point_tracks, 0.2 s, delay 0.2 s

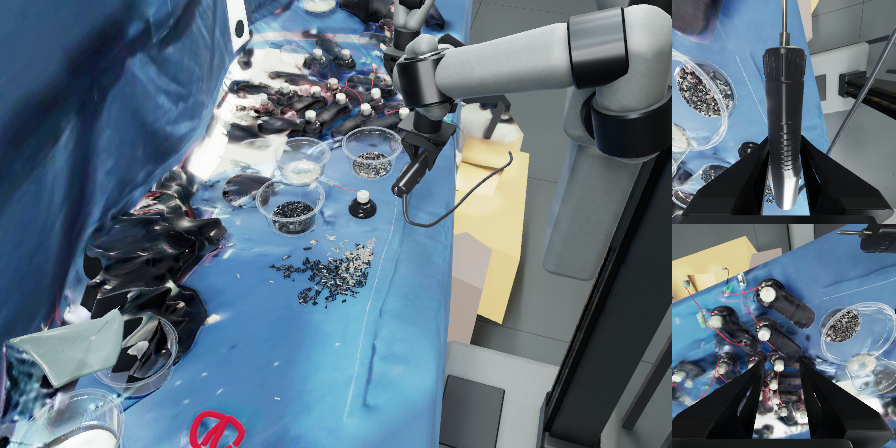R 152 -320 1459, 1 73 68, -48 60 -64, 43. L 179 -127 1337, -1 74 68, 86 35 -37, 33. Camera 900, 0 -74 -68
0: (407.1, 32.4, 1.378)
1: (409.1, 75.9, 1.479)
2: (397.7, 88.7, 1.439)
10: (428.8, 113.0, 1.256)
11: (434.6, 166.6, 1.328)
12: (411.1, 158.5, 1.347)

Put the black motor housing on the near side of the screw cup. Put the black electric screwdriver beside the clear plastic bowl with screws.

0: (407.2, 32.4, 1.378)
1: (409.2, 75.7, 1.480)
2: (397.6, 88.8, 1.439)
10: (429.1, 137.5, 1.313)
11: (427.9, 185.2, 1.390)
12: (419.6, 182.1, 1.398)
